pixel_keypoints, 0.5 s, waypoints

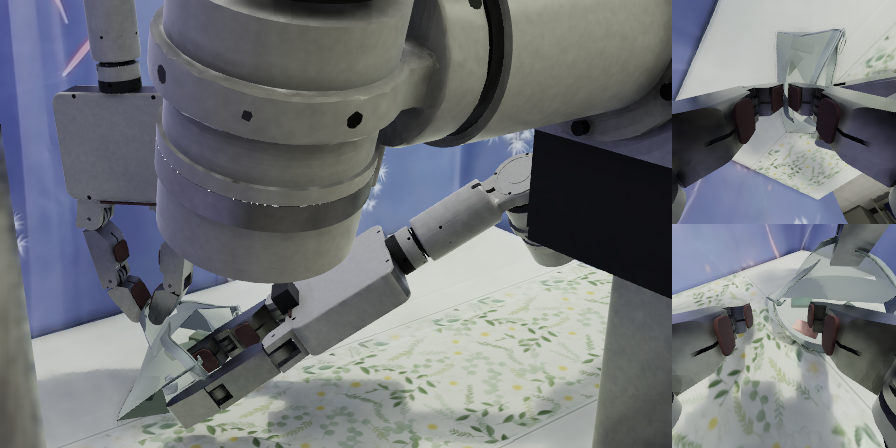R -170 186 1024, -84 53 14, -3 -29 96, 98. L -227 112 1088, 4 93 36, 96 6 -26, 18. Camera 582, 0 -93 -37

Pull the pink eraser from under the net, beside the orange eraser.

R445658507352773508369701511 L304502499331640498300635499
